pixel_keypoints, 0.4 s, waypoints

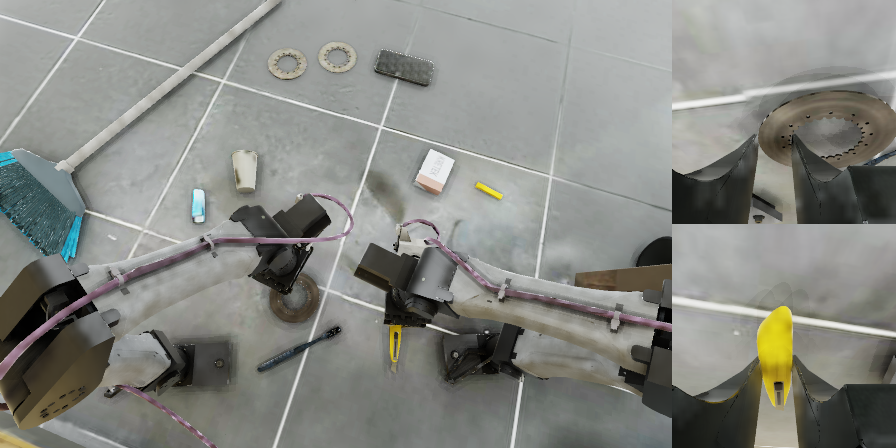R 116 184 681, -4 32 95, 99 11 0, 21. L -113 119 701, 2 29 96, 89 44 -15, 25. Camera 737, 2 -32 -95

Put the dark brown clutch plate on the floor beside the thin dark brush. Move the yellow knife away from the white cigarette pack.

R574638529555645524566647523 L430583522444602519436594513
